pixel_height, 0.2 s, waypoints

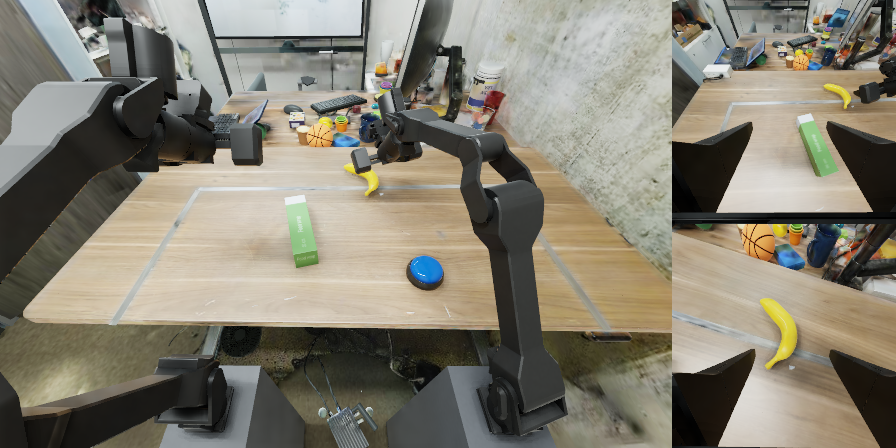R 125 425 647, -10 77 63, 96 -9 27, 86. L -210 249 418, 4 62 79, 100 -2 -3, 86. Camera 545, -1 73 69, 100 1 0

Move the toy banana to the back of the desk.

done
